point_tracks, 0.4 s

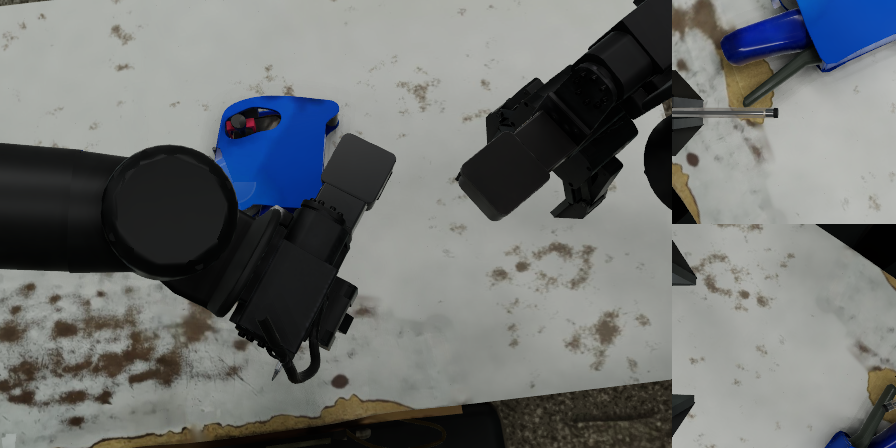R 183 -48 653, -7 31 95, -64 -75 19, 78. L -29 85 665, 0 25 97, 89 44 -11, 7. Camera 758, 0 -25 -97
0: (583.4, 114.0, 0.539)
1: (568.0, 211.6, 0.643)
2: (495.1, 134.8, 0.663)
10: (299.1, 294.3, 0.549)
11: (318.6, 319.7, 0.663)
12: (293.1, 306.7, 0.667)

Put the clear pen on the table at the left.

0: (500.7, 138.5, 0.535)
1: (510.7, 220.9, 0.643)
2: (428.8, 154.9, 0.659)
10: (236.6, 267.7, 0.547)
11: (263.9, 295.5, 0.662)
12: (245.4, 286.1, 0.665)
